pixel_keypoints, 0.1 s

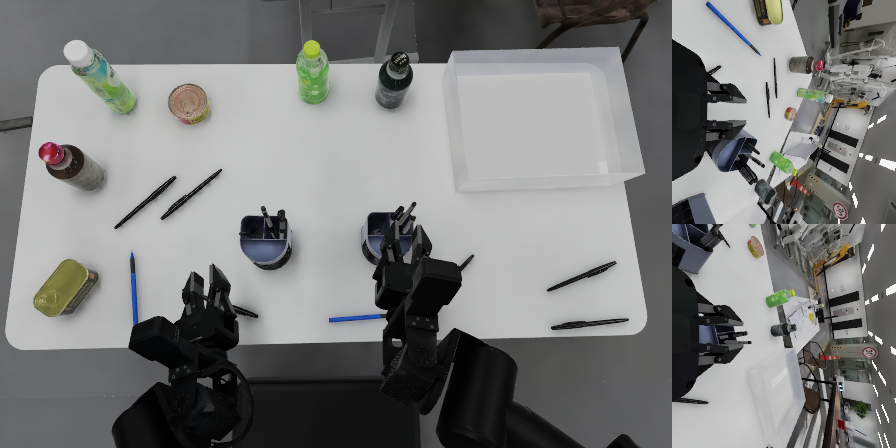R 107 16 680, 8 -76 64, 98 18 10, 29. L -209 88 716, -18 -76 63, 91 -37 -18, 29. Camera 847, 3 -22 -98

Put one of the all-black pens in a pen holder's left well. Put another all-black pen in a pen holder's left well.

R582613486563513500595526502 L367686498381579510355601512
